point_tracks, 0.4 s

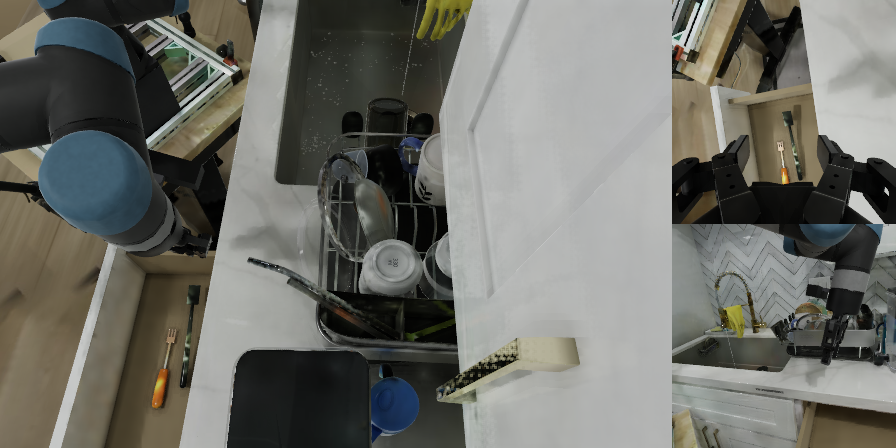R -239 26 628, -16 21 96, 96 27 10, 60. Camera 951, -1 -46 -89
0: (146.7, 224.3, 0.512)
1: (139.6, 234.7, 0.624)
2: (195.9, 249.5, 0.632)

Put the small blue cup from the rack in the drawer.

0: (207.7, 115.4, 0.499)
1: (181.8, 153.6, 0.604)
2: (238.0, 174.9, 0.613)
